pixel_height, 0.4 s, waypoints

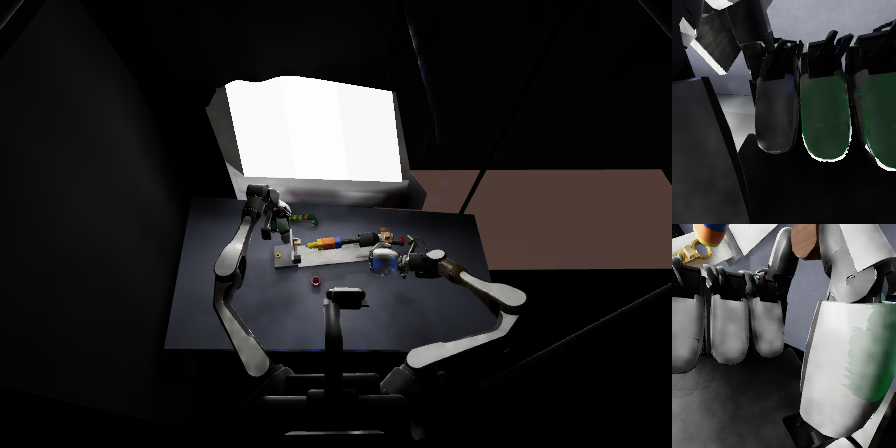R 185 1181 623, -3 93 36, 100 4 -1, 20, tips 30 97 69, 32 50 73, 19 75 5, 35 73 -7, 50 72 -24. L -164 1154 675, 69 54 -49, -12 74 66, 18, tips 39 -99 65, 37 -55 68, 19 -76 8, 34 -74 -5, 46 -74 -24. Camera 1294, 1 84 54, 100 -1 0

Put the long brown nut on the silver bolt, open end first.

R370245188490546520480r500500500 L287240141500500500482t500500500i500500500l500500500
